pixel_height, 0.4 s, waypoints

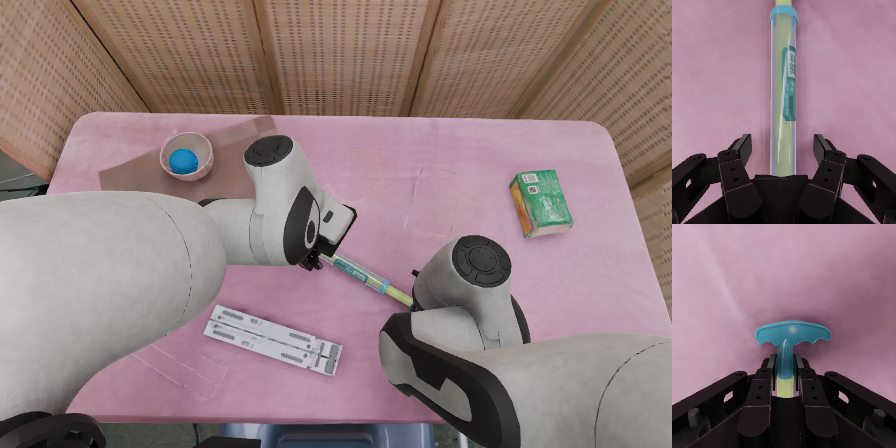R 175 729 116, 0 100 0, -51 0 -86, 17. L -15 720 230, 22 97 -13, -51 0 -86, 63. Camera 762, 1 93 37, 100 -1 0

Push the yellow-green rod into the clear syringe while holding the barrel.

R431305076499498500483 L320247114500498500522
